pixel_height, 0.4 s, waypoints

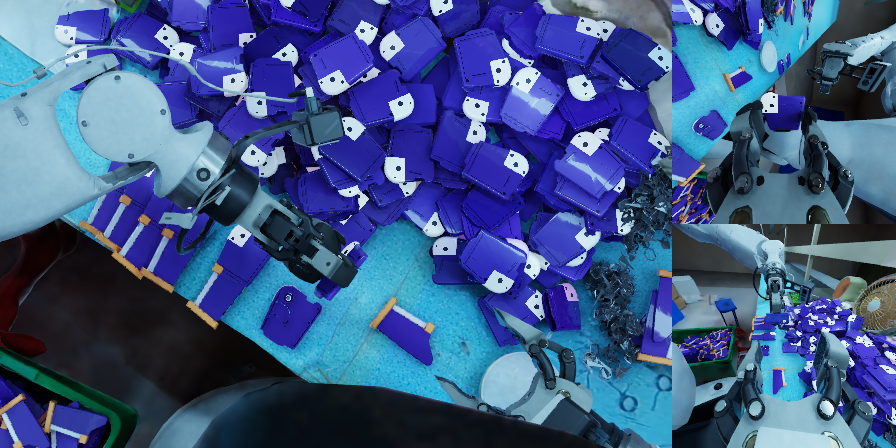R 121 829 30, -76 0 66, 65 -13 75, 74. L -1 872 108, 77 41 -49, 28 -91 -31, 48. Camera 1050, 0 99 17, 100 0 0

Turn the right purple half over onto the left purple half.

R482357221500500500501 L315287137526494540488
